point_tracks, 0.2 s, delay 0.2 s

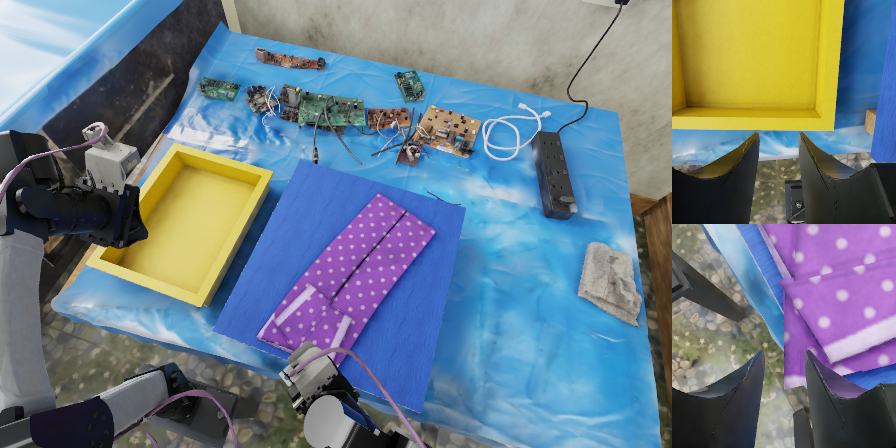R -41 277 623, -54 -25 80, 74 -60 31, 30. L -354 9 622, 19 -8 98, 95 28 -16, 29. Camera 814, 0 -47 -88
0: (352.2, 429.9, 0.527)
1: (302.1, 391.4, 0.615)
2: (323.7, 370.5, 0.631)
10: (72.7, 237.0, 0.504)
11: (147.3, 233.1, 0.618)
12: (123.3, 225.3, 0.626)

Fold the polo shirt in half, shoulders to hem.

0: (352.2, 428.4, 0.528)
1: (302.8, 389.5, 0.618)
2: (324.5, 369.2, 0.633)
10: (72.7, 237.1, 0.504)
11: (147.4, 233.2, 0.618)
12: (123.2, 225.3, 0.626)
